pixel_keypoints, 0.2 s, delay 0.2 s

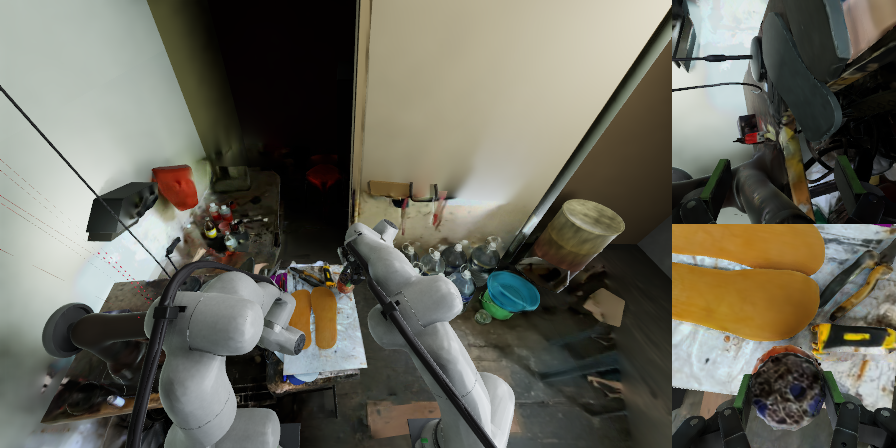R 44 244 1231, -49 72 49, -30 -67 67, 59. L -399 398 1115, -82 -1 57, 38 74 56, 86. Camera 1160, -1 -71 -71

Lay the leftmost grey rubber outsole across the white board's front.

R524555500511586511508576489 L420654514409653515394633514
